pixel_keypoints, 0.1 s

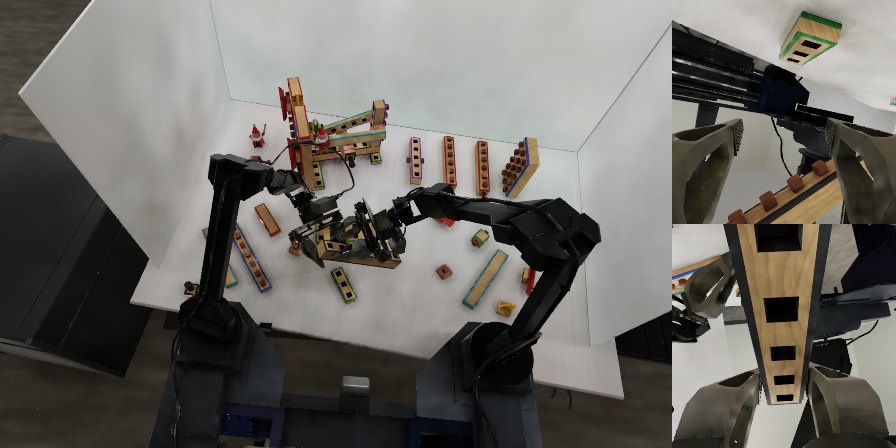R -2 55 875, -86 47 19, 27 73 -63, 32. L -8 85 1001, 45 89 -7, 80 -37 48, 61. Camera 996, 1 -50 -87

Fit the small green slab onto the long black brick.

R546506495498541490501552513 L477486511511539513483561514
